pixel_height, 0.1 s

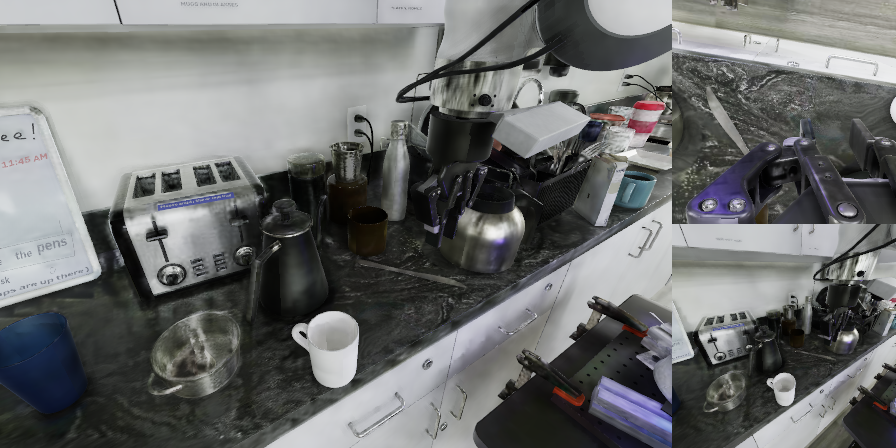R 141 241 388, -3 100 0, -77 -2 -64, 32. Camera 434, -1 49 87, 100 3 0

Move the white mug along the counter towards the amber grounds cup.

R404255173496499501501
